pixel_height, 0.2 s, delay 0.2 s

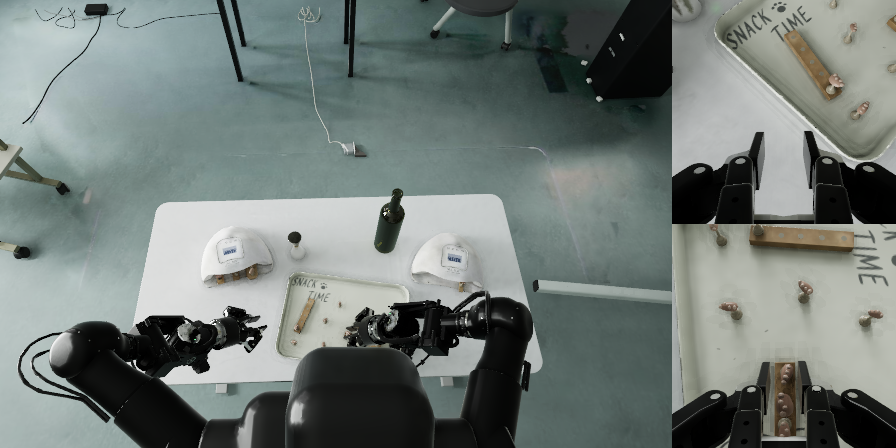R 36 1192 278, -45 88 14, 31 1 95, 25. L -216 1147 295, 49 79 37, 60 0 -80, 32. Camera 1235, 0 88 47, 100 0 0

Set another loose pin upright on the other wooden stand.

R379330082503510506501 L284342067488478512494
